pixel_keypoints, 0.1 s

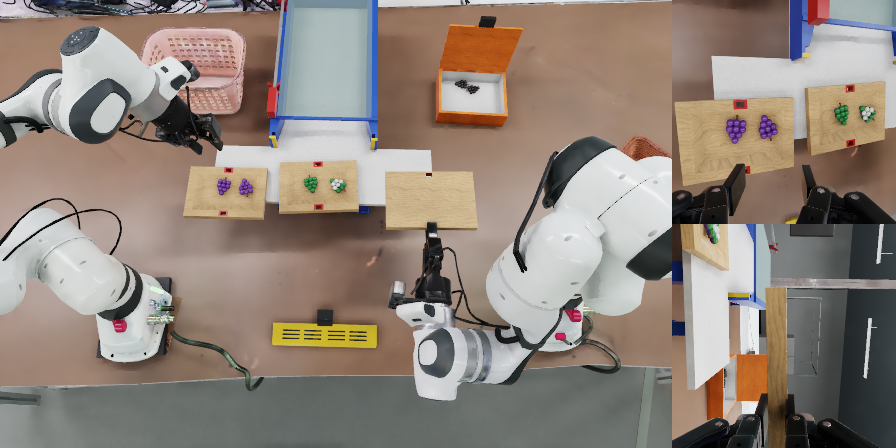R 211 13 1086, 5 -93 37, -4 -37 -93, 16. L -280 -171 1078, 36 36 86, 93 -10 -34, 51. Camera 1267, -1 -38 -93

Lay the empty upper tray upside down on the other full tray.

R600583497597508491598503505 L339340500
